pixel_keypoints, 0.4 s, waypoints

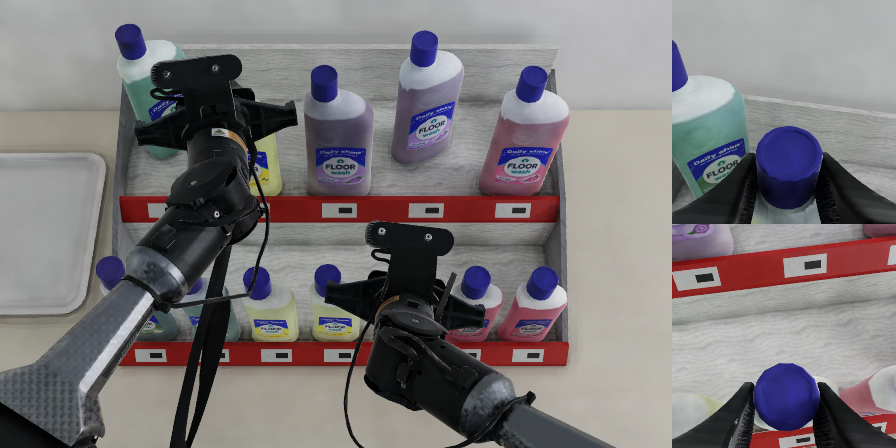R 78 70 859, 9 -18 98, 99 15 -6, 32. L -132 -144 843, -13 -56 82, 99 -14 7, 32. Camera 967, 0 -48 -88

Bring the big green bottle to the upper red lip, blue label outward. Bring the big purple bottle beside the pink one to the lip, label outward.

R571640503544585504603599500 L382385494410298494349310492
